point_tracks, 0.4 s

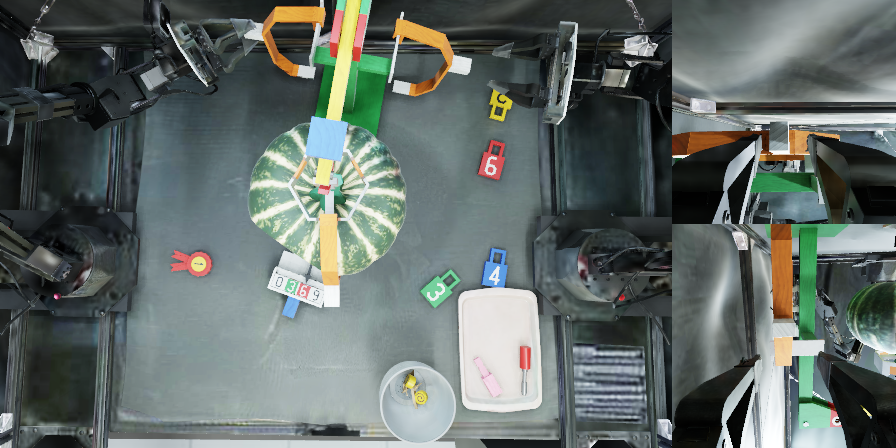R 260 -249 708, -95 -15 26, -17 98 -9, 44. L -142 -315 728, 87 -48 3, -1 -8 -100, 36. Camera 853, 0 -9 -100
0: (580.0, 73.0, 0.677)
1: (500.7, 49.8, 0.711)
2: (495.0, 87.8, 0.705)
10: (185.9, 68.0, 0.724)
11: (246.4, 24.5, 0.700)
12: (253.5, 41.9, 0.756)

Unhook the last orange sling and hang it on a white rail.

0: (580.0, 73.0, 0.677)
1: (500.8, 49.6, 0.711)
2: (495.0, 88.0, 0.705)
10: (159.5, 81.1, 0.707)
11: (221.0, 38.7, 0.678)
12: (231.7, 56.3, 0.734)
